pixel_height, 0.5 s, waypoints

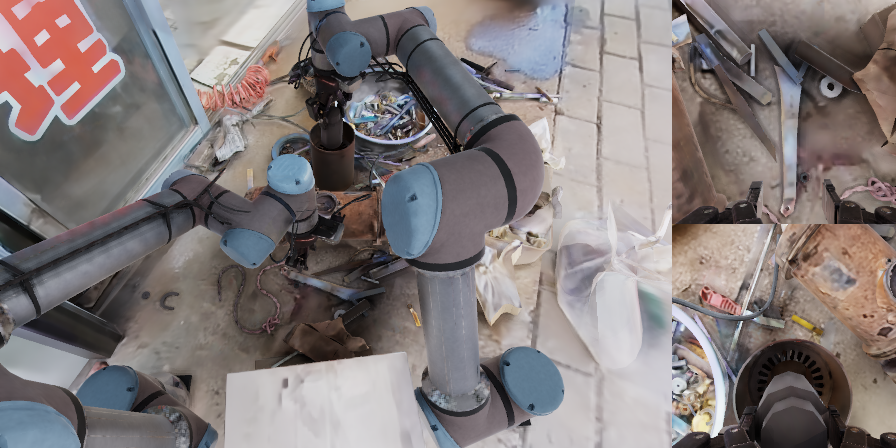R -22 685 743, 1 100 -1, -74 0 -67, 59. L -81 777 382, 0 100 -1, -35 0 -94, 50. Camera 924, -1 85 52, 100 2 0

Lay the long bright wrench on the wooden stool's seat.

R333130203497500498460 L305271061510481497499
